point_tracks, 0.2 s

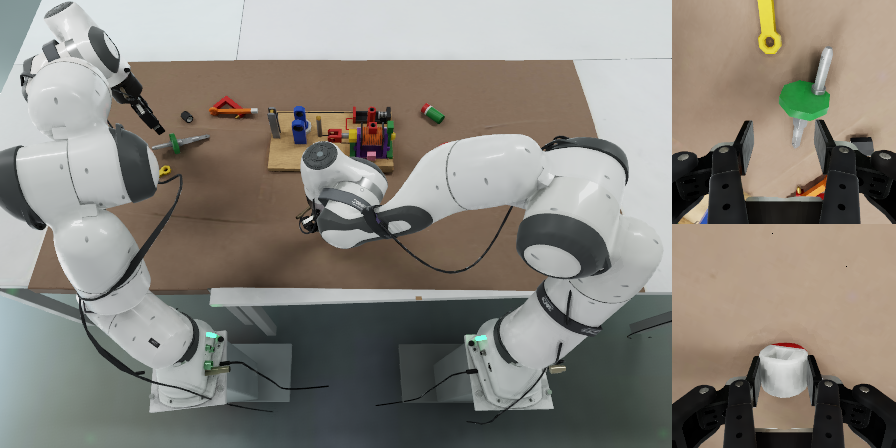R -19 9 1117, 2 42 91, 92 -37 15, 40. L -495 -272 1148, 24 51 83, -55 -63 55, 51. Camera 1049, -2 -42 -91
0: (327.0, 207.1, 1.008)
1: (318.5, 231.5, 1.112)
2: (339.0, 223.2, 1.121)
10: (128.6, 92.4, 1.049)
11: (153.2, 119.4, 1.168)
12: (161.2, 132.2, 1.129)

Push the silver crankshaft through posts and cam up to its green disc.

0: (327.1, 207.2, 1.007)
1: (325.4, 228.8, 1.115)
2: (332.3, 226.0, 1.118)
10: (122.4, 93.9, 1.083)
11: (153.1, 124.0, 1.188)
12: (158.5, 130.0, 1.152)
